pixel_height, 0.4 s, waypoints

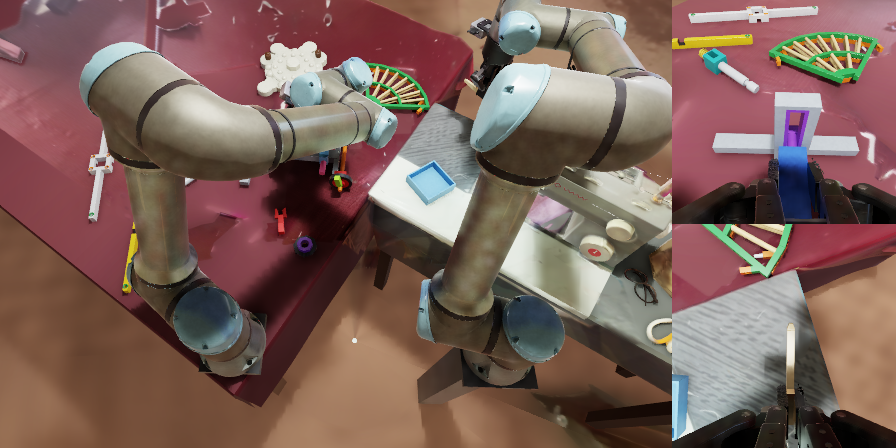R 381 807 827, 0 100 -1, 80 0 60, 6. L -172 865 739, -69 72 9, 10 -3 99, 26. Camera 975, -1 88 47, 100 1 0

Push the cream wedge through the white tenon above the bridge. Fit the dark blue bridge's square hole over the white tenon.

R483092169500500500494 L277134108500500500479
